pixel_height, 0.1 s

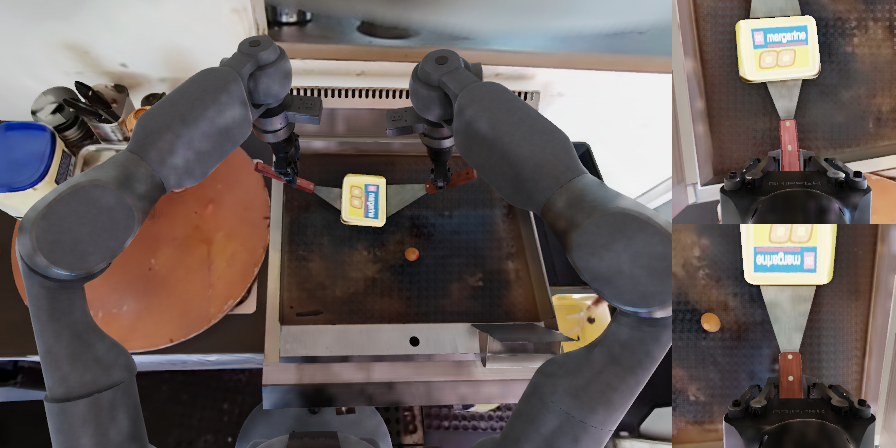R 258 762 418, 27 96 -2, 6 0 100, 26. L -49 794 435, 16 99 -7, -13 -5 -99, 22. Camera 965, 5 92 39, 100 -5 0

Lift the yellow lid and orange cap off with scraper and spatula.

R437184199500500500474 L300183159500500491478
